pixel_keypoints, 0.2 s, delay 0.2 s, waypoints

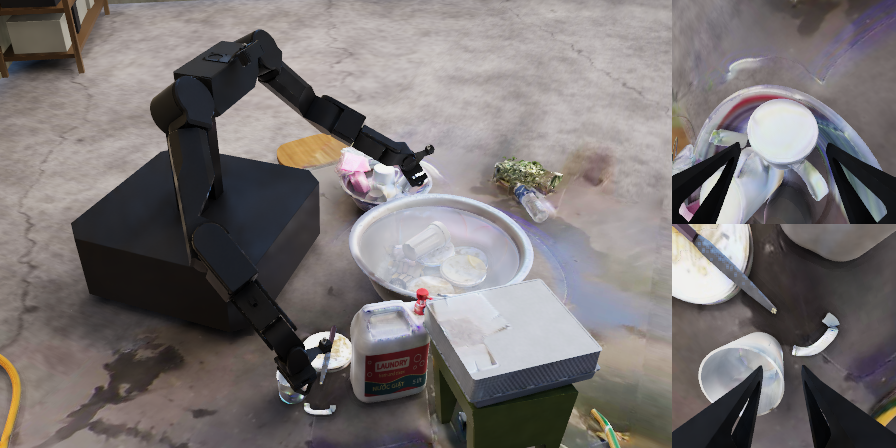R -89 410 1642, 14 74 66, 55 50 -67, 44. L 285 -184 2386, 32 35 88, 45 76 -46, 98. Camera 1331, 0 -83 -56

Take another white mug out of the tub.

R457698500459728500472753500 L570407506586447504568410507
